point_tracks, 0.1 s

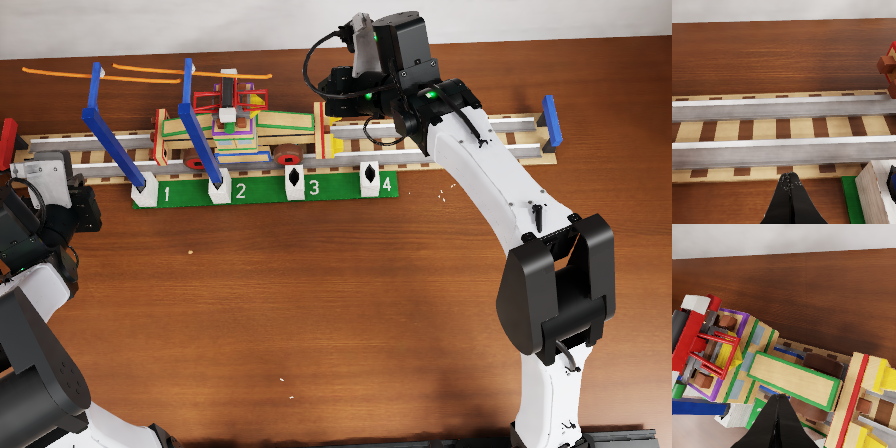R -18 -201 831, -65 -23 72, 76 -16 63, 0. L -409 -67 888, -3 -64 77, 100 -4 1, 0. Camera 899, 0 -37 -93
0: (381.3, 94.2, 0.744)
1: (319.0, 89.0, 0.825)
2: (329.4, 88.9, 0.837)
10: (51.8, 230.7, 0.796)
11: (85.4, 181.4, 0.888)
12: (72.8, 181.9, 0.888)

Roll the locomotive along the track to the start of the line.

0: (401.8, 85.1, 0.746)
1: (333.0, 83.4, 0.820)
2: (342.1, 79.4, 0.832)
10: (51.8, 230.5, 0.796)
11: (85.3, 181.2, 0.888)
12: (72.7, 181.7, 0.888)
